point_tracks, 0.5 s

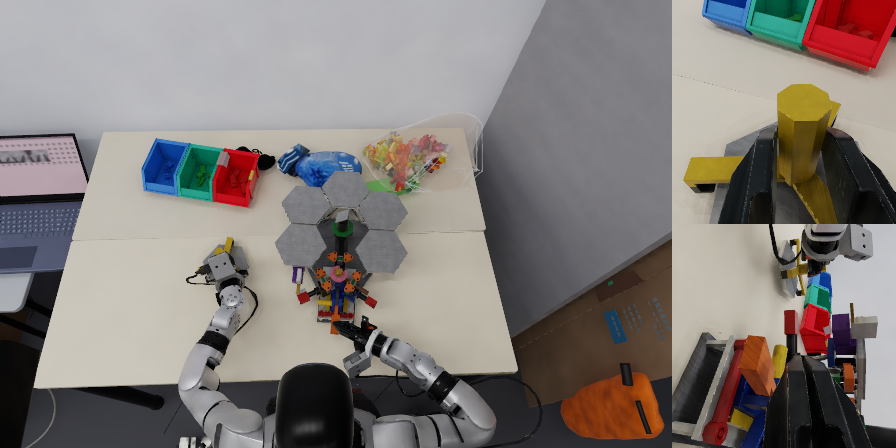R 2 234 991, -85 -30 44, -13 -69 -71, 0. L -299 85 1118, -38 -63 67, 92 -35 19, 22. Camera 1102, 1 -47 -88
0: (383.3, 347.1, 0.938)
1: (337.6, 327.2, 0.998)
2: (336.5, 322.7, 0.984)
10: (231.5, 290.3, 1.037)
11: (229.3, 253.6, 1.122)
12: (213.8, 259.4, 1.114)

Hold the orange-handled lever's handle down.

0: (383.3, 347.1, 0.938)
1: (337.5, 327.2, 0.998)
2: (336.5, 322.7, 0.984)
10: (232.8, 292.1, 1.047)
11: (226.4, 257.3, 1.131)
12: (219.1, 260.1, 1.127)
